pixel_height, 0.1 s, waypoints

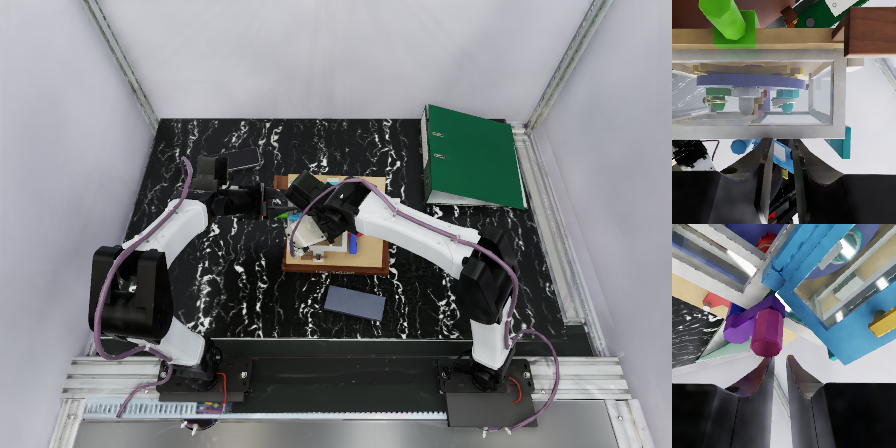R 27 763 504, 3 82 57, -57 -45 69, 10. L -113 787 523, 73 58 37, 3 -57 82, 16. Camera 968, -1 86 51, 100 1 0

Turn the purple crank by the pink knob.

R351205205501500499520 L289203181500501501501
